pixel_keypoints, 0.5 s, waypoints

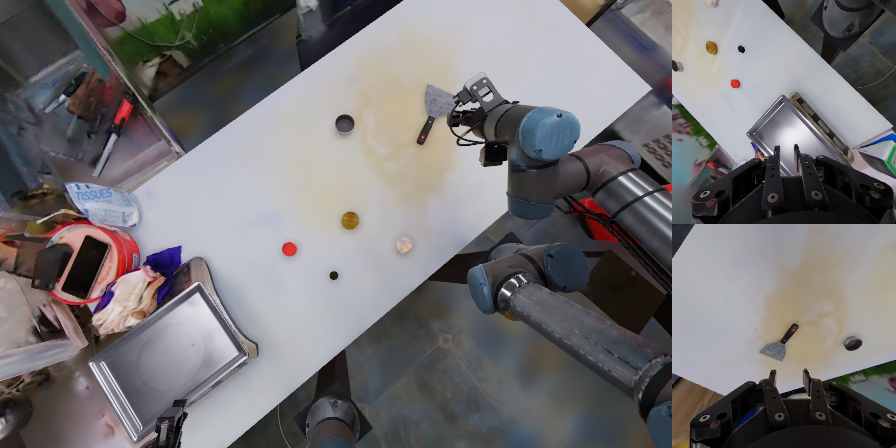R 317 -275 718, -6 -45 89, -100 9 -1, 45. L -307 368 562, -23 -22 95, -13 97 19, 23. Camera 904, 0 -16 -99

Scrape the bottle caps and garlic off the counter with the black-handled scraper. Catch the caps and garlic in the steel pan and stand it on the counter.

R591378745602366698582355704 L352863730364792680352781669
